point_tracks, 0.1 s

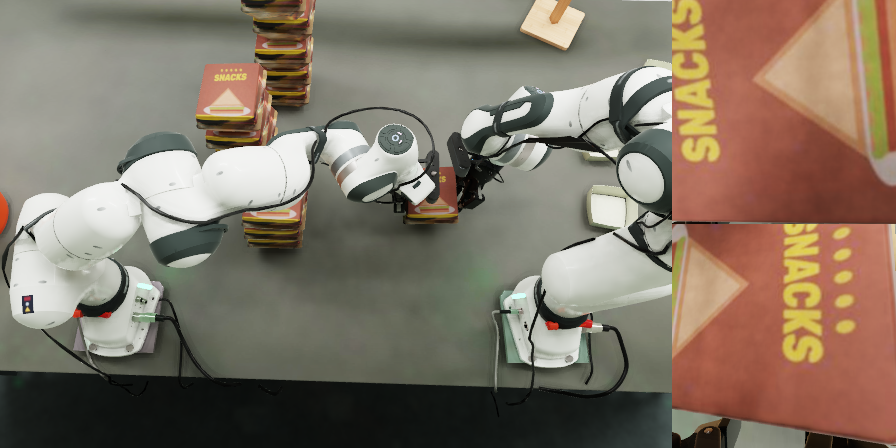R 313 -58 1268, -32 61 72, -6 -77 63, 46. L 169 -70 1275, 16 28 95, -4 96 -28, 60. Camera 1242, 0 -33 -94
0: (480.3, 170.1, 1.181)
1: (458.5, 211.5, 1.247)
2: (453.1, 192.7, 1.288)
10: (398.5, 181.0, 1.161)
11: (400.2, 212.1, 1.263)
12: (400.3, 183.2, 1.286)

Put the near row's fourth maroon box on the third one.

0: (478.1, 168.9, 1.182)
1: (456.4, 210.3, 1.247)
2: (451.0, 191.7, 1.289)
10: (400.3, 180.5, 1.159)
11: (402.0, 211.5, 1.262)
12: (401.9, 182.5, 1.283)
